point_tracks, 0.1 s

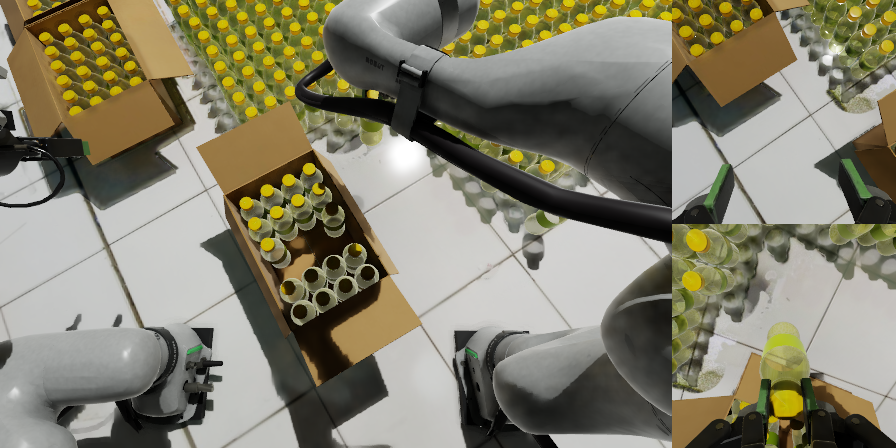R 75 -249 690, 5 27 96, 83 53 -19, 30. L -467 -127 607, 3 -21 98, 100 -1 -4, 91. Camera 929, -4 -28 -96
0: (378.7, 48.8, 0.574)
1: (364.0, 88.8, 0.694)
2: (386.0, 100.8, 0.685)
10: (-8.1, 149.5, 0.490)
11: (92.5, 148.2, 0.605)
12: (28.9, 149.4, 0.609)

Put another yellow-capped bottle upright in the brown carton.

0: (361.6, 45.3, 0.515)
1: (355.2, 94.4, 0.632)
2: (364.3, 100.1, 0.628)
